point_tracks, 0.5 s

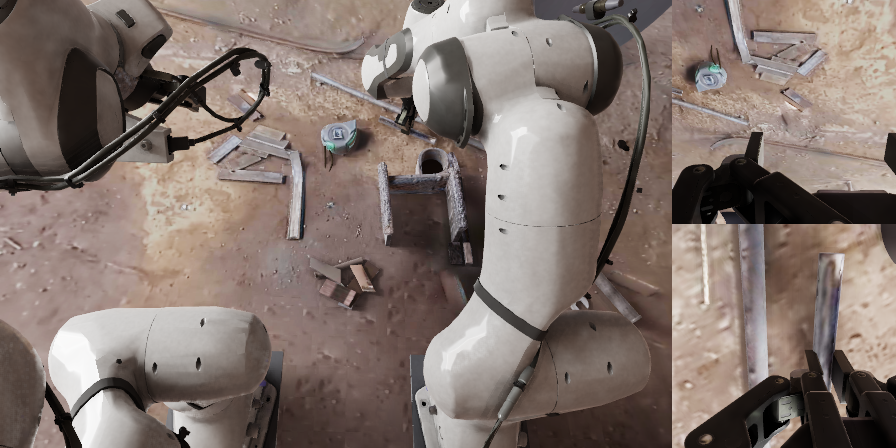R 178 -240 1171, 1 48 88, -50 76 -41, 16. L -247 -173 684, 4 -2 100, -100 -5 4, 89. Camera 969, -2 -46 -89
0: (414.2, 91.9, 1.066)
1: (410.9, 122.2, 1.179)
2: (404.6, 132.0, 1.164)
10: (124.4, 80.8, 0.564)
11: (128.3, 103.3, 0.686)
12: (202.2, 106.1, 0.682)

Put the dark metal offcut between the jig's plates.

0: (412.7, 91.2, 1.069)
1: (410.8, 119.0, 1.185)
2: (402.6, 132.2, 1.167)
